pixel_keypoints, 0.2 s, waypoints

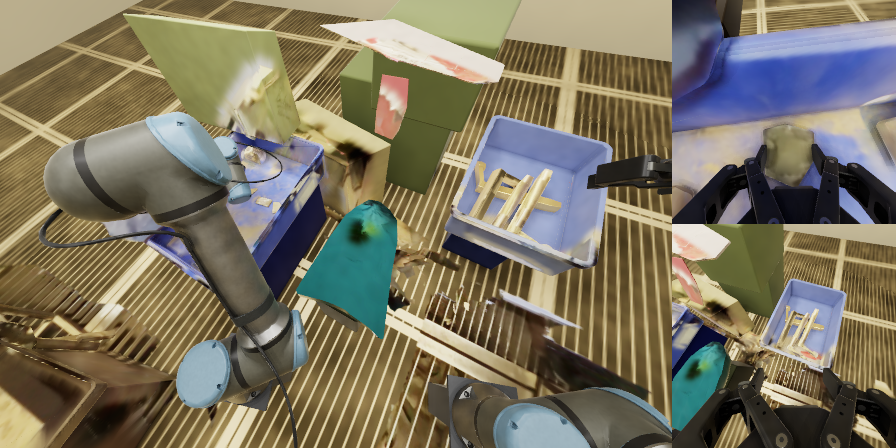R 441 -59 369, 16 0 99, 98 12 -16, 87. L -433 -160 1000, -33 19 92, 57 -74 36, 69. Camera 767, -9 -49 -87

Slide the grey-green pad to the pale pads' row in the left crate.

R882416500744438501830447499 L394426500401436494392450506
